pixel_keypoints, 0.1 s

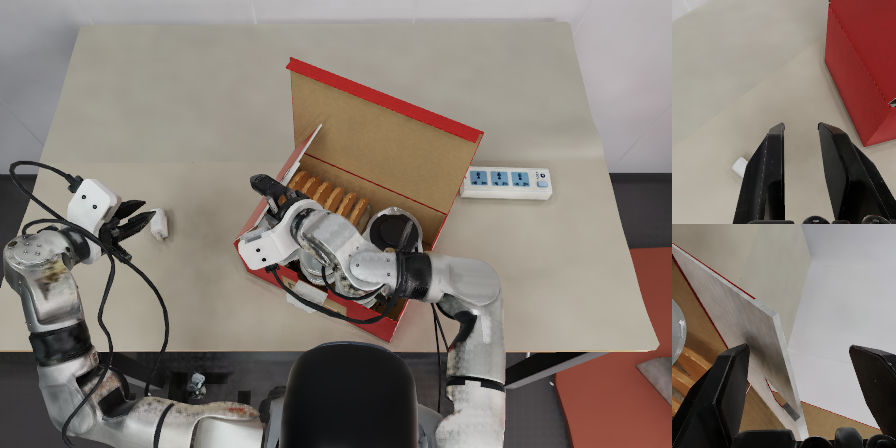R -106 -43 724, -63 -40 67, -29 -67 -68, 56. L -283 -20 728, 49 -40 77, 76 63 -16, 19. Camera 876, -1 -43 -90

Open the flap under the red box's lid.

R455494512416463500398413498 L238532500321493500300466501
